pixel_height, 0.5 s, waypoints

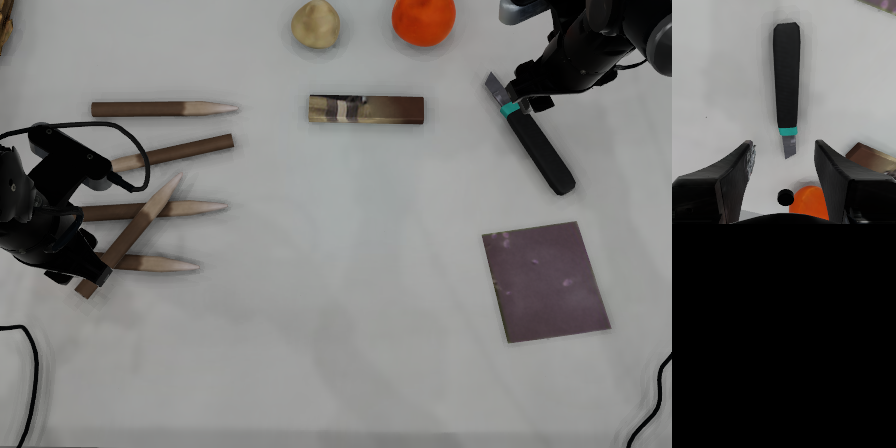R 231 766 495, -10 98 20, -91 -1 -42, 53. L -284 746 290, 0 99 12, -84 -6 53, 30. Camera 861, -1 92 40, 100 1 0

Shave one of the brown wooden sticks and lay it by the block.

R540097073500498499501 L073254104498502500499
